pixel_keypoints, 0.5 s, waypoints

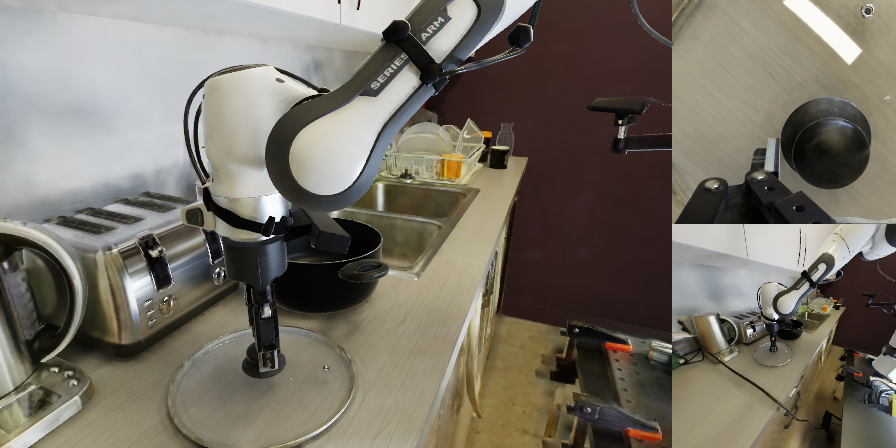R -95 166 557, 2 95 33, 29 31 -91, 70. Camera 396, 0 -94 -33

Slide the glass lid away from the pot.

R420564511422658512432719507
